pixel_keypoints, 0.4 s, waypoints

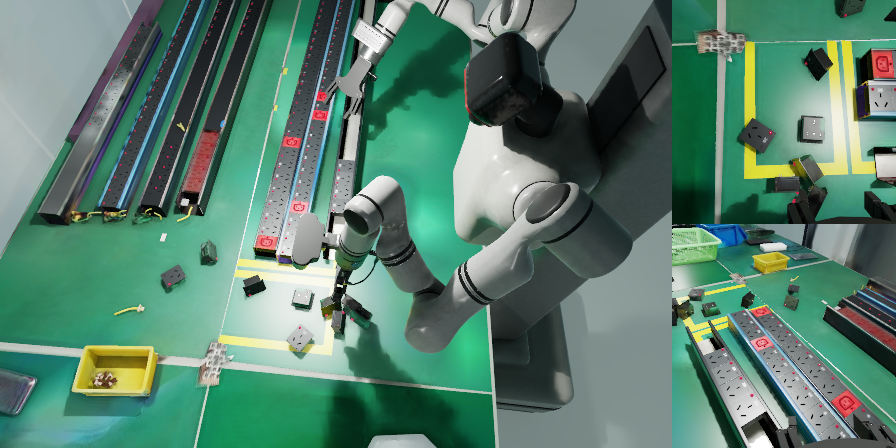R 6 -307 1159, -53 76 37, -75 -63 21, 62. L 5 121 937, -15 44 88, 15 -87 46, 62. Camera 1014, 0 -51 -86

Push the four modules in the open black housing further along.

R526270507521346511494326508 L528529511527543508523594505
